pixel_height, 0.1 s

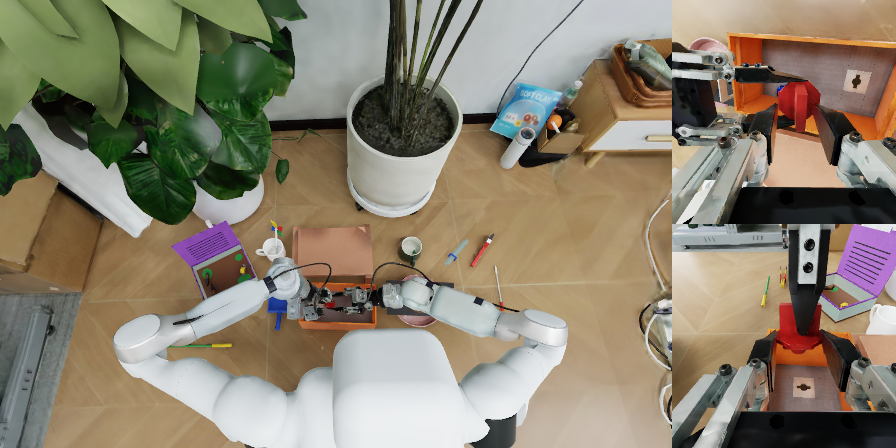R -41 1254 276, -93 36 -2, -3 -1 100, 37. L -50 1234 277, 39 92 1, -92 39 -2, 31. Camera 1506, -2 91 41, 100 2 0

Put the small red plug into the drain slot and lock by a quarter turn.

R331303253500500500463 L328302268500500501499
